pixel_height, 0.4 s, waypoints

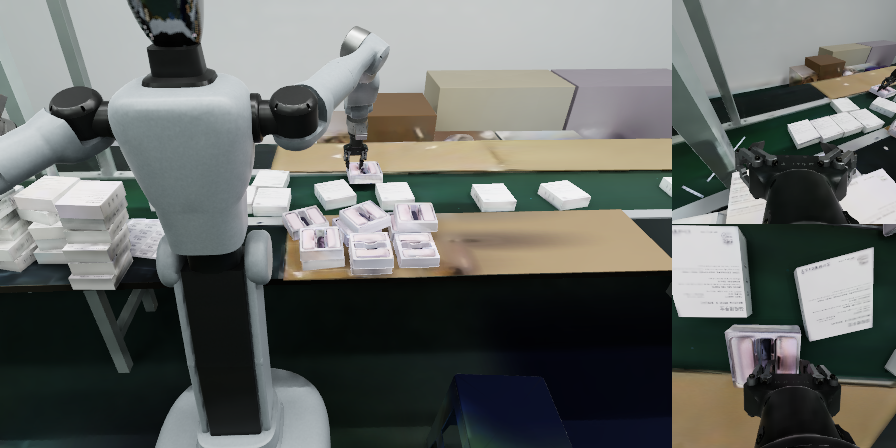R 72 783 1543, -4 97 24, -99 -1 -10, 42. L -775 531 1175, 29 58 76, 93 1 -36, 102. Camera 842, 0 56 83, 100 0 0

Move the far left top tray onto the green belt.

R354175038500500500458
